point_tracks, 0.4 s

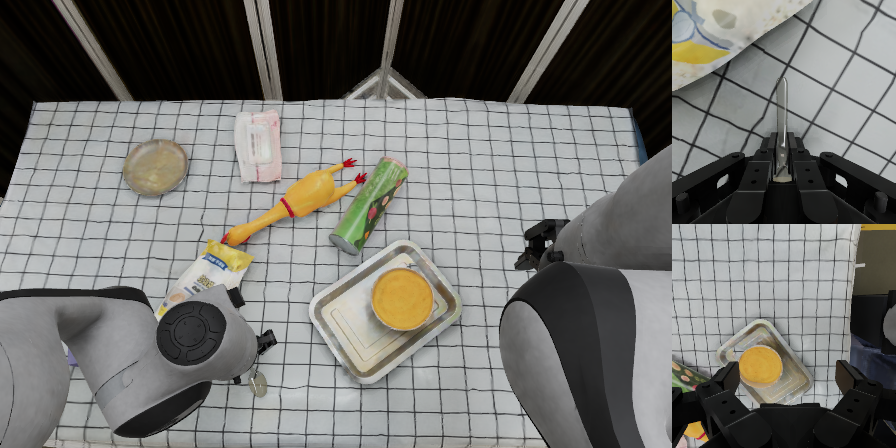R 230 94 525, -1 39 92, -2 92 -39, 85. L -157 233 773, -1 36 93, 90 -40 17, 9. Camera 830, 2 -38 -93
0: (582.8, 274.4, 0.414)
1: (523.3, 260.8, 0.545)
2: (536.7, 348.4, 0.504)
10: (231.9, 350.5, 0.661)
11: (253.9, 353.3, 0.775)
12: (238.5, 360.7, 0.770)

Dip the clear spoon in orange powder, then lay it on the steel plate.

10: (231.3, 350.2, 0.663)
11: (252.8, 353.2, 0.777)
12: (237.8, 360.6, 0.772)
